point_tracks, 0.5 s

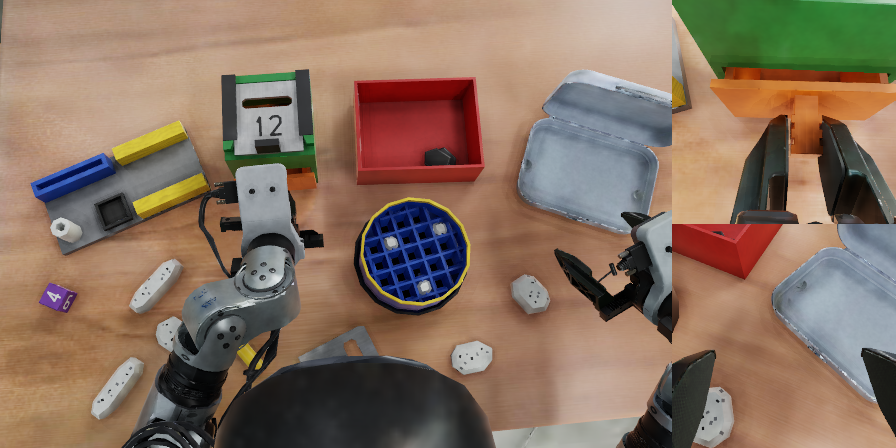R 280 16 613, -38 -54 76, 89 -44 13, 82. L -70 -33 677, -3 -58 81, 100 -8 -2, 15. Camera 689, 0 -25 -97
0: (692.1, 311.4, 0.523)
1: (557.7, 259.7, 0.607)
2: (636.3, 217.9, 0.620)
10: (270.6, 261.0, 0.580)
11: (291.3, 195.3, 0.677)
12: (261.9, 197.7, 0.677)

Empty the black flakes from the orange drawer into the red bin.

0: (692.2, 311.3, 0.523)
1: (557.7, 259.6, 0.607)
2: (636.4, 217.7, 0.620)
10: (270.1, 257.2, 0.581)
11: (284.3, 192.7, 0.678)
12: (267.5, 194.0, 0.678)
